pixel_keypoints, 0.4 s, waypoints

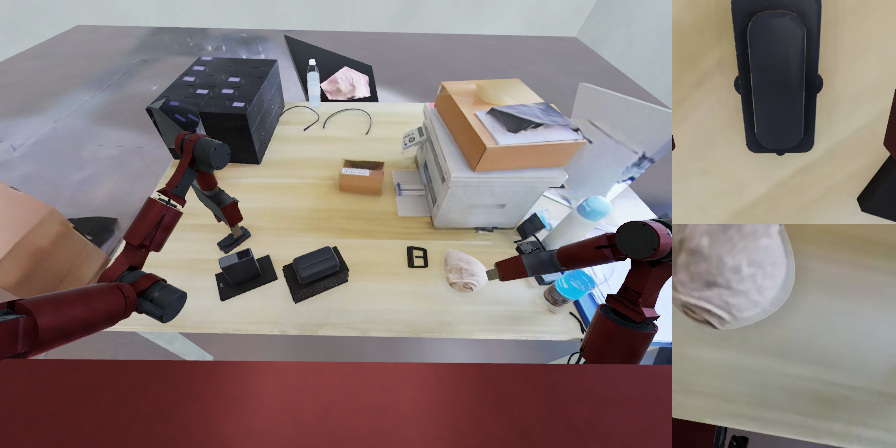R 423 116 663, -5 32 94, 99 -13 10, 92. L -328 4 832, 0 63 78, 74 52 -42, 80. Base. Head 0 52. Camera 731, 0 -63 -78

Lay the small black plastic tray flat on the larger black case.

R712557500653576501693566500 L386482556408532548388505550 B500500500 E500500
